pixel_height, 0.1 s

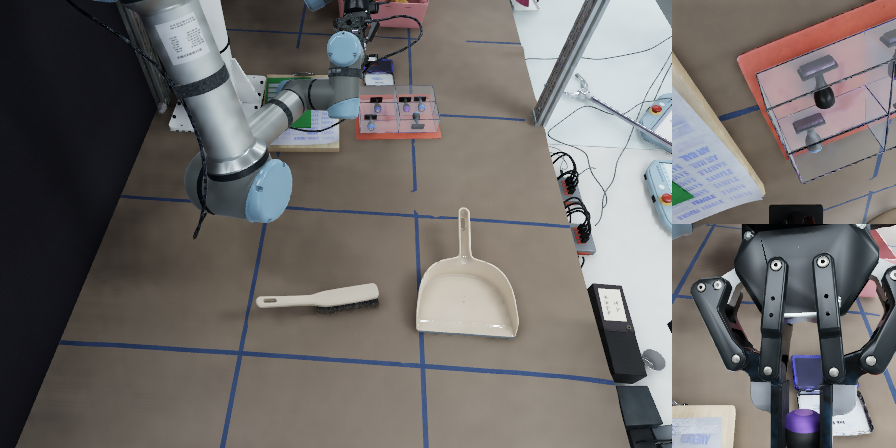R 68 843 1148, 14 67 73, 99 -13 -8, 15. L 67 826 1170, 2 67 -74, 94 -26 -22, 23. Camera 1000, 1 82 57, 100 -1 0

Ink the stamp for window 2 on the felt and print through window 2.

R357064156500500500488 L357054174500500500478
